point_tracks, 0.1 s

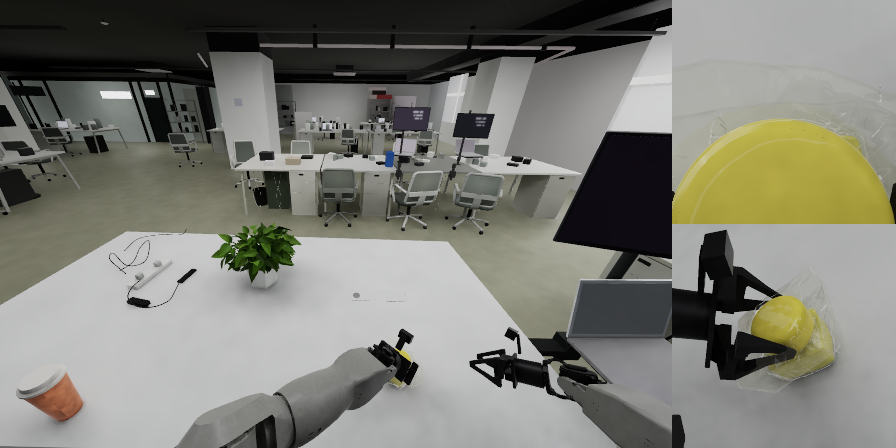R 414 399 690, -76 11 64, 65 22 73, 90. L 223 481 830, 47 44 77, 72 32 -62, 89. Base. Camera 871, 1 -89 -45
0: (531.1, 373.1, 0.613)
1: (473.8, 364.9, 0.650)
2: (481.8, 357.4, 0.730)
10: (389.6, 361.6, 0.738)
11: (414.1, 372.3, 0.796)
12: (386.5, 351.0, 0.864)
base: (0.000, 0.000, 0.000)

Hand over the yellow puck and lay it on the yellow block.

0: (531.1, 373.1, 0.614)
1: (473.8, 364.8, 0.650)
2: (481.8, 357.3, 0.731)
10: (390.0, 361.7, 0.736)
11: (414.7, 372.5, 0.794)
12: (386.9, 351.0, 0.863)
